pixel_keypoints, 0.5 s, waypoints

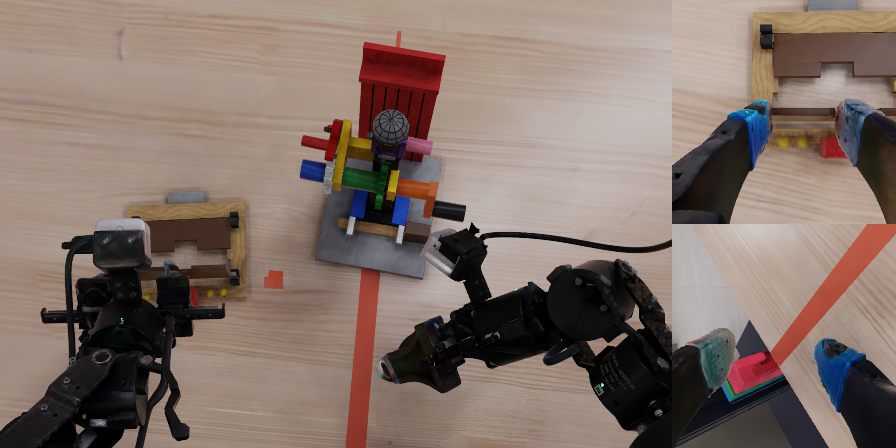R 61 129 826, -73 35 58, 58 -12 81, 44. L -187 47 884, -4 -44 90, 100 -4 3, 35. Camera 909, 0 -33 -94

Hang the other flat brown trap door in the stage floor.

R674651500546721498584694502 L295672503323573503303575504
